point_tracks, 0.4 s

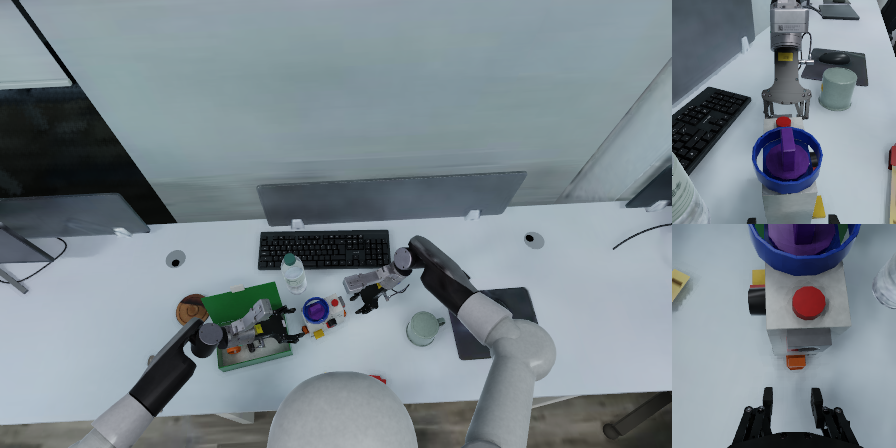R 65 241 1230, -54 59 60, -36 -81 46, 37. L -116 281 1157, 80 -3 60, 38 79 -47, 69. Camera 1252, -2 -50 -87
0: (381.9, 284.0, 1.158)
1: (361.3, 312.4, 1.217)
2: (354.0, 295.5, 1.243)
10: (256.2, 330.8, 1.085)
11: (300.3, 337.5, 1.136)
12: (289.8, 309.1, 1.178)

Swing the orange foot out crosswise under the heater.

0: (378.6, 285.3, 1.168)
1: (359.6, 313.8, 1.228)
2: (352.1, 297.4, 1.254)
10: (256.2, 330.9, 1.084)
11: (300.4, 337.6, 1.136)
12: (289.8, 309.0, 1.178)
